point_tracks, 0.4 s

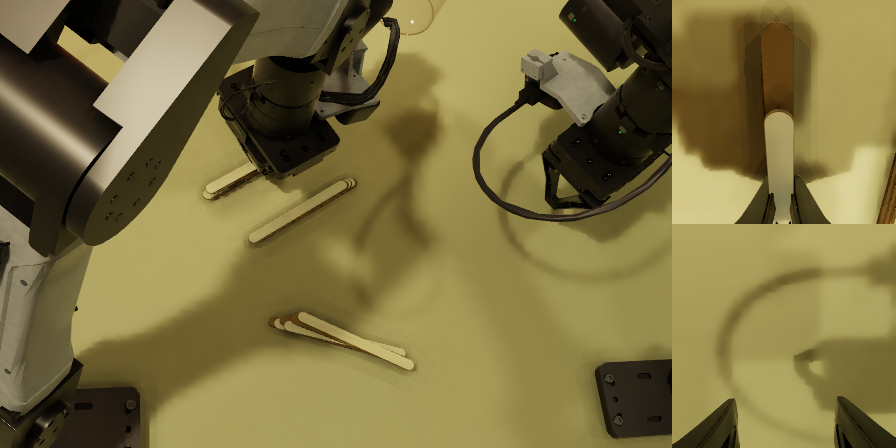R 225 -39 777, -19 40 90, 75 -53 39, 48. L -67 -61 782, -21 39 90, 57 79 -22, 9. Camera 711, 20 -39 -90
0: (638.9, 117.9, 0.669)
1: (549.6, 201.5, 0.764)
2: (595.4, 164.6, 0.791)
10: (284.1, 92.2, 0.675)
11: (274.0, 171.6, 0.779)
12: (256.9, 147.8, 0.785)

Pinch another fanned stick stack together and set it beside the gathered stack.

0: (638.8, 117.8, 0.670)
1: (549.1, 201.7, 0.764)
2: (595.6, 164.2, 0.791)
10: (279.4, 93.0, 0.676)
11: (268.8, 172.5, 0.780)
12: (252.8, 151.2, 0.785)
